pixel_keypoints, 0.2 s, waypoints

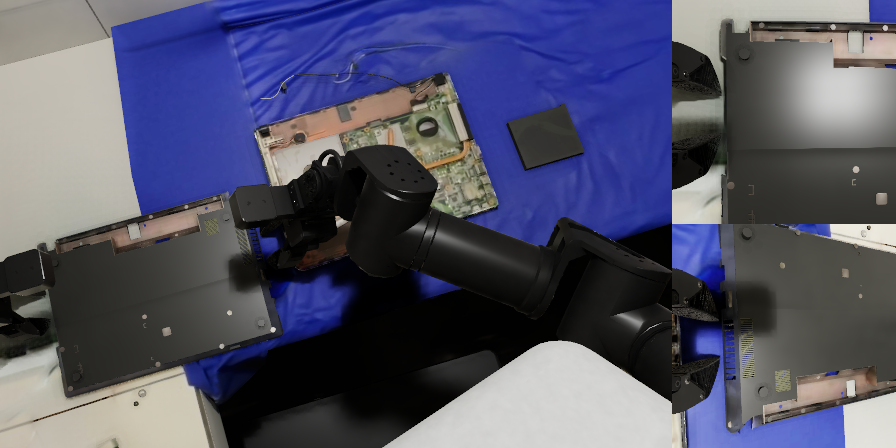R -104 32 1026, -46 33 82, -26 -94 23, 38. L -443 126 1003, 16 19 97, 26 94 -23, 38. Camera 1020, 0 -24 -97

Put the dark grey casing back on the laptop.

R457499496428563495420514494 L165607503222642503216591501
